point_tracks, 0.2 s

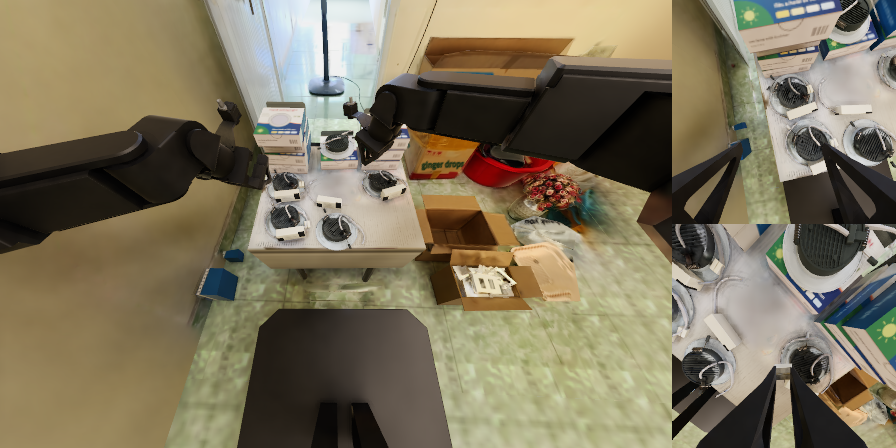R 83 -172 504, -17 37 91, 67 -63 38, 15. L -199 -110 427, 10 2 100, 98 19 -10, 93. Base. Camera 463, 0 -51 -86
0: (385.5, 120.8, 0.394)
1: (363.0, 163.0, 0.497)
2: (370.9, 156.5, 0.511)
10: (207.1, 155.4, 0.308)
11: (271.8, 179.5, 0.422)
12: (225.4, 171.5, 0.433)
base: (0.000, 0.000, 0.000)

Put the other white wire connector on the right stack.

0: (394.1, 103.6, 0.388)
1: (369.8, 148.5, 0.493)
2: (377.1, 143.4, 0.504)
10: (207.0, 155.4, 0.308)
11: (272.0, 179.5, 0.422)
12: (224.9, 171.4, 0.433)
